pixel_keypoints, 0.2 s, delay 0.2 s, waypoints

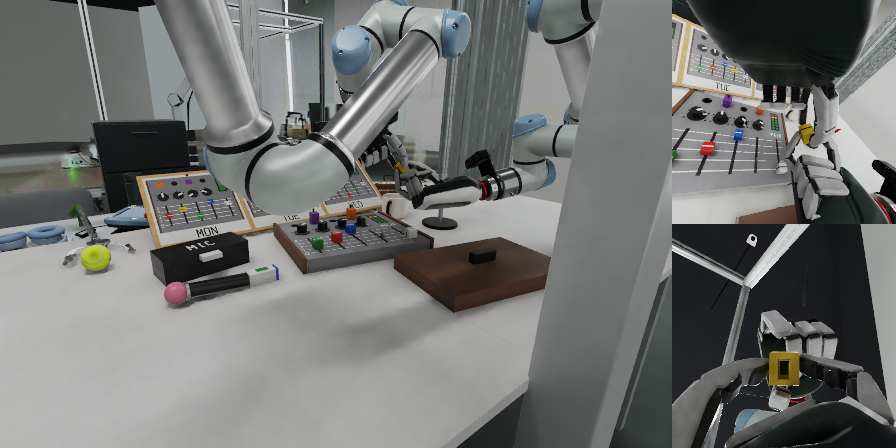R 176 -151 972, -69 -71 16, -72 67 -18, 23, tips 25 109 203, 29 145 205, 11 102 144, -14 105 142, -31 108 141. L 172 -158 968, 64 75 19, -27 -2 96, 46, tips -31 92 214, -34 151 214, -14 98 148, 10 103 143, 26 109 141. Camera 398, 0 -95 -31

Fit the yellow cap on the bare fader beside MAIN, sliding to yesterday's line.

R597462500567413498562420502t501499501i500500500m500500500r500500500 L536362501558418504570412496t500500500i500498500
